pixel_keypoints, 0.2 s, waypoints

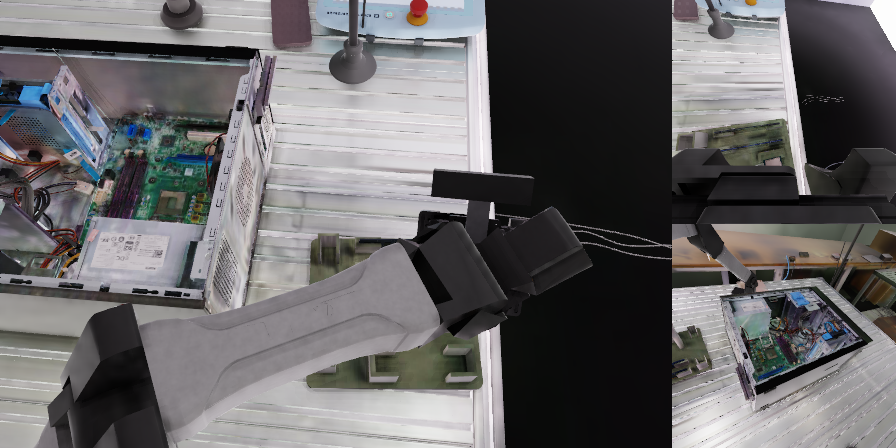R 153 71 622, 22 -18 96, 97 10 -20, 63. Camera 676, -2 -45 -89

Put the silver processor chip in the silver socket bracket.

R622658542578603534648618544
